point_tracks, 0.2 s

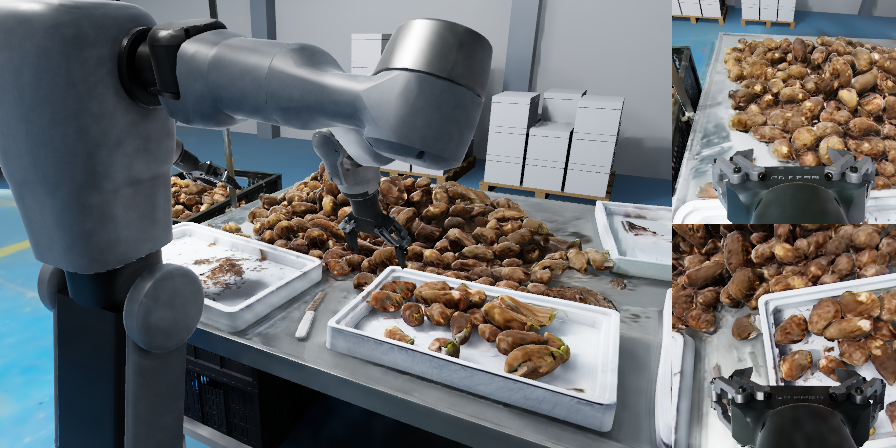R 84 70 972, 24 75 61, 78 23 -58, 102. L -275 -94 1298, 55 38 75, 77 11 -63, 95. Camera 530, 0 -94 -35
0: (367.5, 212.6, 0.898)
1: (354.4, 252.5, 1.007)
2: (407.7, 269.6, 0.936)
10: (192.2, 165.3, 1.208)
11: (242.9, 188.5, 1.262)
12: (214.0, 185.7, 1.334)

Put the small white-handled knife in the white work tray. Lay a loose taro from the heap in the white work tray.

0: (358.7, 209.3, 0.910)
1: (346.8, 253.4, 1.010)
2: (394.9, 266.8, 0.948)
10: (206.7, 163.7, 1.207)
11: (255.8, 186.8, 1.263)
12: (227.9, 184.7, 1.330)
